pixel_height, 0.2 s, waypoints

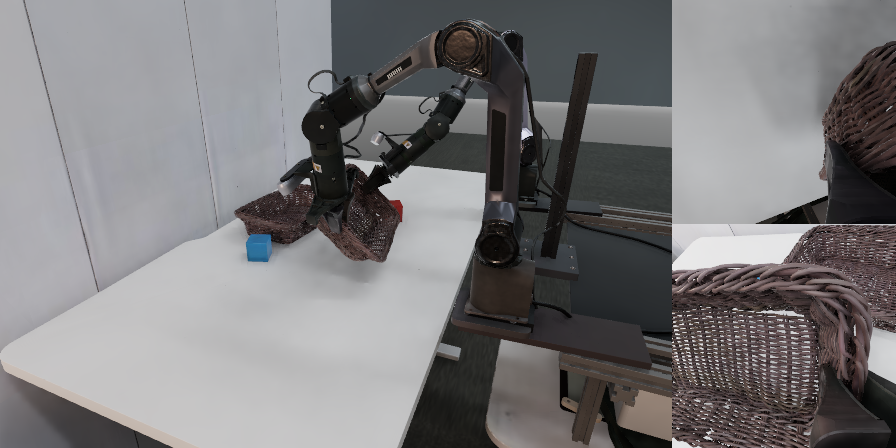R 72 367 1074, -77 62 -16, 1 26 97, 13. L -1 350 807, 10 96 26, 50 -28 82, 16. Camera 505, -1 40 92, 100 1 0

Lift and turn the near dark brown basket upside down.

R365182153506499519487 L336218166496505503498
